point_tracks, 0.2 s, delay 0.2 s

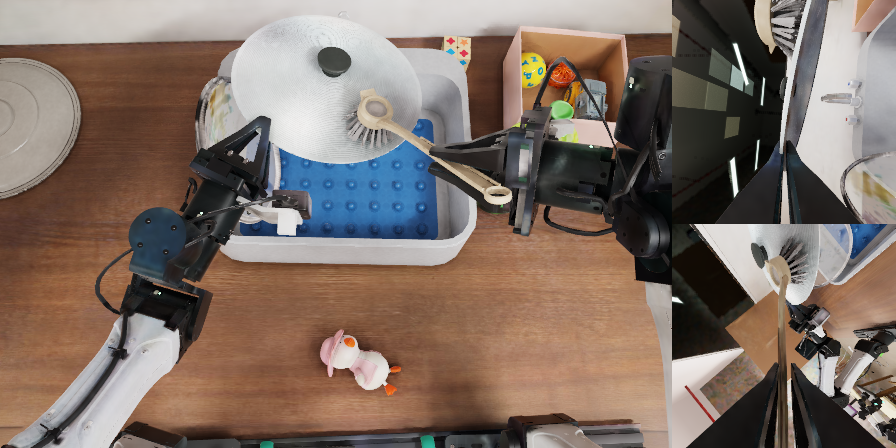R 100 -60 525, -90 -17 39, 2 89 45, 14. L -87 -114 658, 47 -87 17, 7 23 97, 4. Camera 894, 1 -36 -93
0: (578.7, 178.1, 0.478)
1: (442.9, 142.9, 0.517)
2: (440.7, 176.7, 0.532)
10: (211.3, 215.4, 0.638)
11: (264.6, 131.5, 0.670)
12: (260.6, 123.5, 0.647)

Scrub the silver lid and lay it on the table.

0: (605.2, 123.4, 0.495)
1: (471.9, 101.8, 0.542)
2: (470.2, 122.1, 0.550)
10: (211.3, 216.1, 0.637)
11: (265.5, 132.0, 0.667)
12: (261.8, 125.1, 0.648)
